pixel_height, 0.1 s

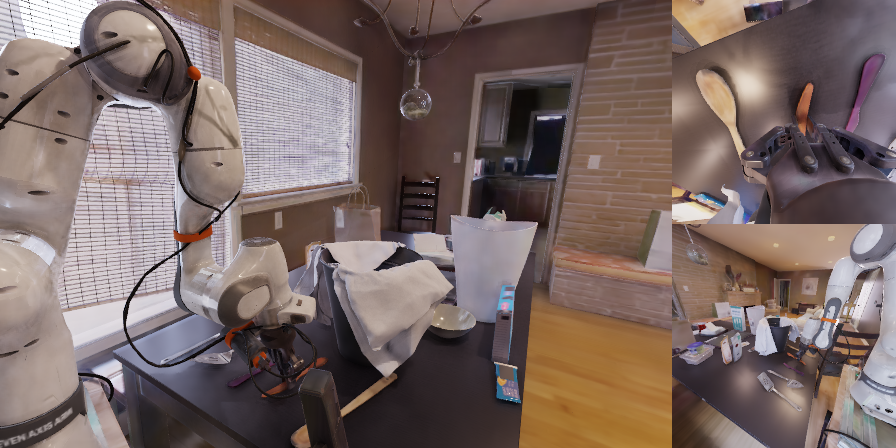R -100 509 654, 14 98 12, -66 0 75, 23. Camera 537, 0 21 98, 100 -2 0

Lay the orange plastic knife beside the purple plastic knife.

R290383018500497499482
